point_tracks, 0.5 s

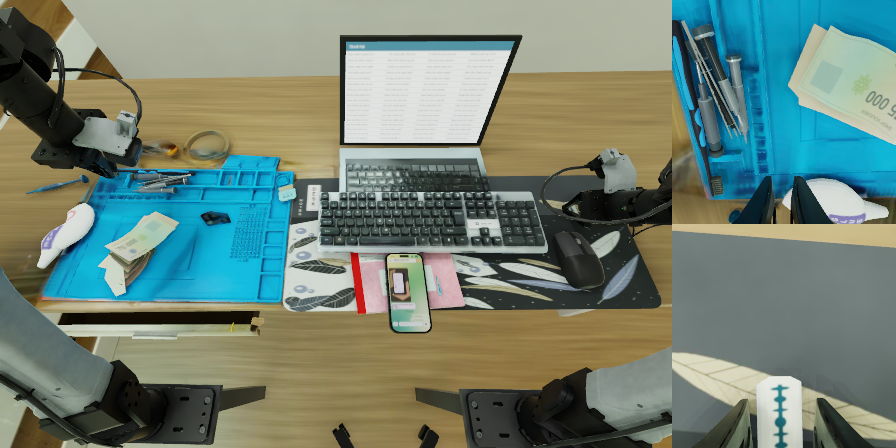R 499 -34 627, -4 -4 100, 100 -9 4, 32. L -399 -96 527, 1 46 89, -5 89 -45, 11. Camera 564, -1 -45 -89
0: (636.1, 206.9, 0.507)
1: (564.1, 208.9, 0.626)
2: (588.3, 206.6, 0.628)
10: (48.7, 116.2, 0.421)
11: (104.3, 176.6, 0.520)
12: (111.3, 162.2, 0.534)

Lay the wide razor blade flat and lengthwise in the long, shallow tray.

0: (634.5, 208.2, 0.508)
1: (565.9, 210.4, 0.627)
2: (584.1, 208.7, 0.629)
10: (48.7, 116.1, 0.421)
11: (104.3, 176.4, 0.520)
12: (111.2, 162.3, 0.534)
